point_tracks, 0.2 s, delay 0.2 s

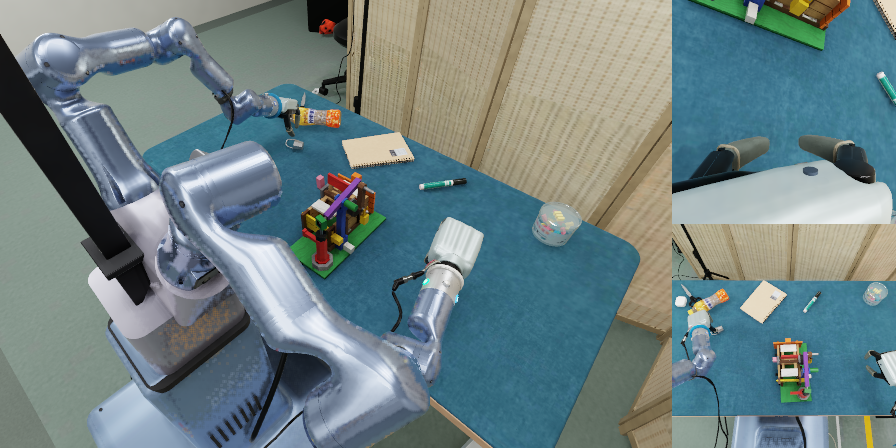R 203 46 795, -16 15 97, 48 -85 21, 25, tips -6 72 133, -4 121 140, -12 86 85, -30 85 81, -49 91 78. L -135 -305 1248, 24 70 68, 20 -72 67, 39, tips -8 64 135, -6 126 143, 5 86 86, 23 87 81, 41 93 79. Camera 780, 0 -68 -73
0: (462.1, 239.8, 0.678)
1: (429.5, 255.8, 0.790)
2: (438.7, 236.9, 0.800)
3: (-0.006, 0.072, 0.133)
4: (-0.004, 0.121, 0.140)
5: (-0.012, 0.086, 0.085)
6: (-0.030, 0.085, 0.081)
7: (-0.049, 0.091, 0.078)
10: (282.2, 96.2, 1.167)
11: (297.0, 125.2, 1.268)
12: (292.1, 135.3, 1.229)
13: (-0.008, 0.064, 0.135)
14: (-0.006, 0.126, 0.143)
15: (0.005, 0.086, 0.086)
16: (0.023, 0.087, 0.081)
17: (0.041, 0.093, 0.079)

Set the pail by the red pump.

0: (462.2, 239.9, 0.678)
1: (429.0, 256.9, 0.789)
2: (439.1, 235.9, 0.800)
10: (282.7, 99.2, 1.174)
11: (297.3, 127.2, 1.278)
12: (292.1, 138.3, 1.235)
